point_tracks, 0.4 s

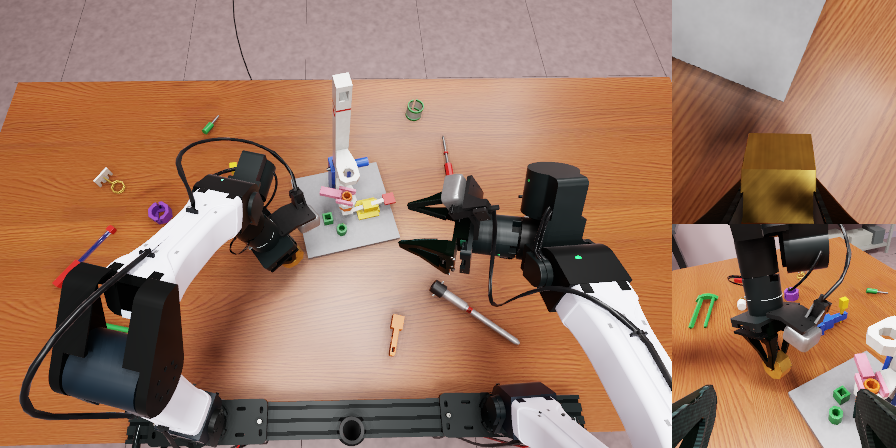R 111 2 575, -93 -12 35, 28 -84 46, 64. L -96 57 758, 31 39 86, 57 65 -50, 27. Camera 795, 1 -37 -93
0: (499.7, 235.8, 0.532)
1: (405.9, 250.6, 0.555)
2: (416.9, 202.0, 0.594)
10: (256.1, 230.1, 0.655)
11: (292.9, 262.2, 0.746)
12: (280.5, 245.6, 0.770)

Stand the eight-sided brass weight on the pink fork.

0: (500.3, 240.7, 0.495)
1: (402.2, 267.2, 0.514)
2: (406.7, 209.4, 0.546)
10: (257.5, 238.0, 0.638)
11: (308.0, 259.8, 0.720)
12: (306.3, 250.3, 0.730)
